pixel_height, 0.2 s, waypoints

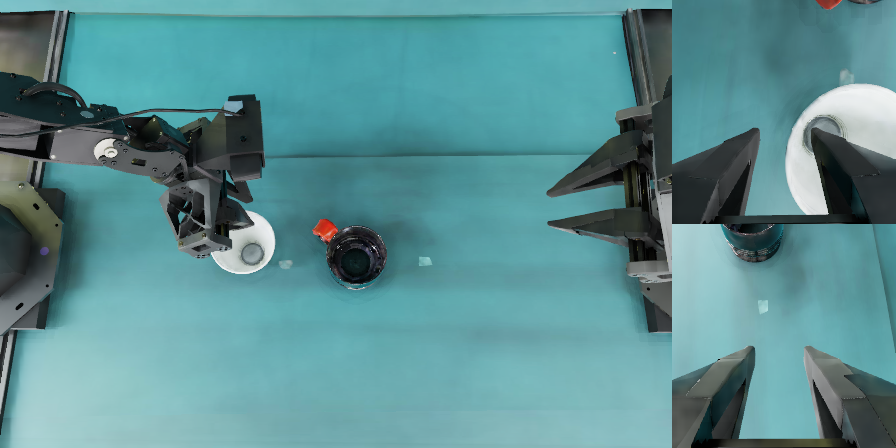R 212 487 151, -72 70 5, 8 1 100, 26. L -119 604 186, 46 89 -7, 13 -14 -98, 28. Camera 680, -2 96 27, 100 2 0

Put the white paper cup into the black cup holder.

R560207193500500499502 L243217061500502503500
